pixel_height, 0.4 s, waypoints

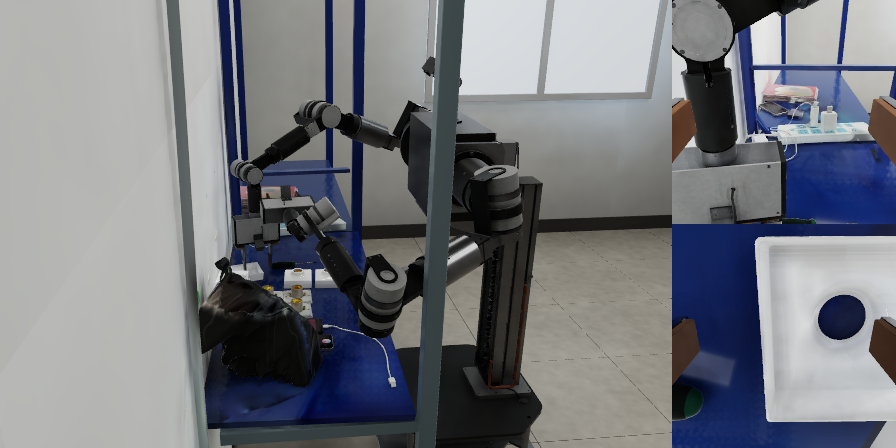R -247 795 1803, 0 100 0, -94 0 -34, 74. L -153 536 1701, -21 0 98, 98 0 21, 74. Camera 847, 0 34 94, 100 0 0

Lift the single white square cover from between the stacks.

R260269034500499500501 L282196311500500500499
